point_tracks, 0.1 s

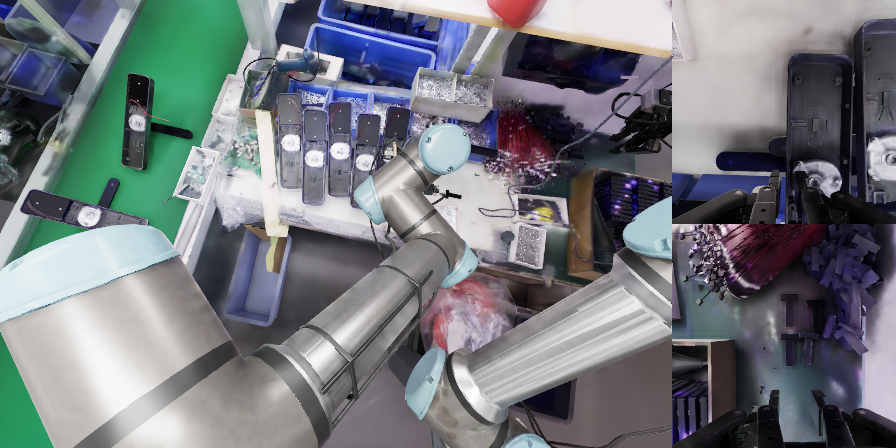R 742 -211 753, -3 24 97, 21 -95 24, 32. L 176 -171 735, 3 -19 98, -99 -14 1, 17. Camera 746, 2 -24 -97
0: (670.2, 116.4, 0.636)
1: (617.6, 152.8, 0.746)
2: (617.1, 135.4, 0.759)
10: (415.7, 155.4, 0.617)
11: (397.2, 156.7, 0.735)
12: (411.4, 158.7, 0.735)

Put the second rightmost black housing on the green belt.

0: (670.1, 116.3, 0.636)
1: (617.5, 152.9, 0.746)
2: (617.0, 135.3, 0.759)
10: (414.8, 155.3, 0.623)
11: (396.6, 156.7, 0.741)
12: (410.8, 158.6, 0.740)
